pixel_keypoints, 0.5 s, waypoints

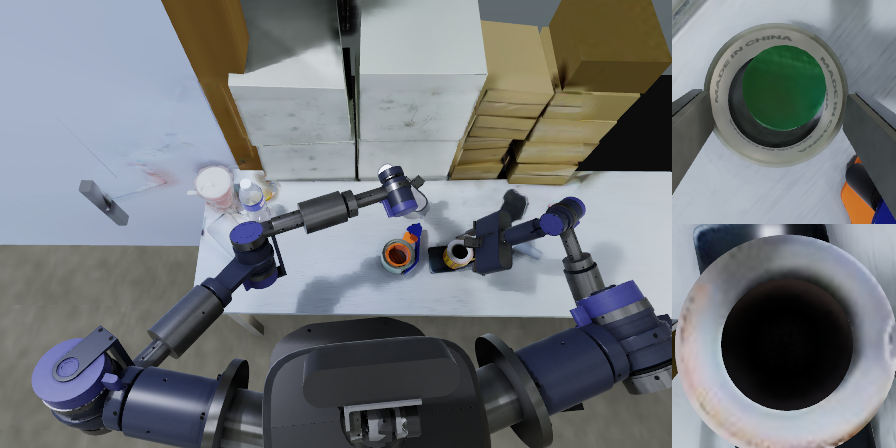R 360 85 1220, -43 28 86, 13 -92 37, 88. L 225 -76 1249, 32 11 94, 65 69 -31, 58. Camera 1206, -2 -39 -92

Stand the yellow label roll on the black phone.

R659527486628571485629514488 L566449478582473481565449479
